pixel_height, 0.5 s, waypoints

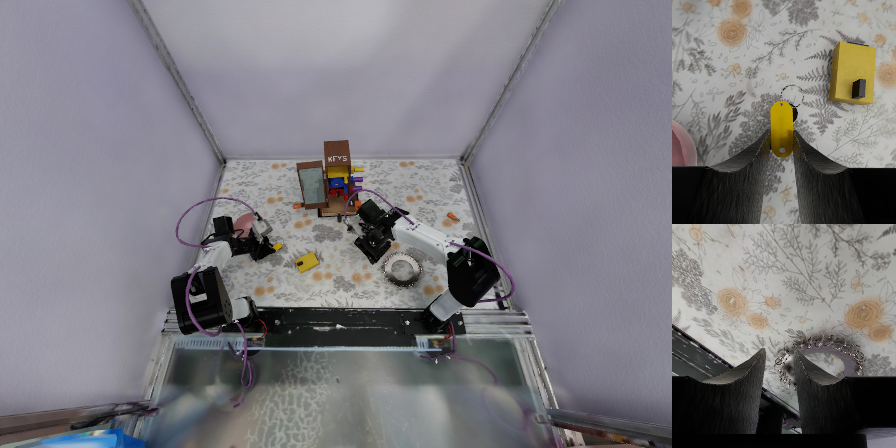R 118 877 379, -23 97 6, 65 10 75, 31. L -256 894 429, 71 56 43, 56 -8 -82, 22. Camera 957, -2 86 51, 100 2 0

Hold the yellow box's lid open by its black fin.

R359256087504473503501 L264242068507513502478
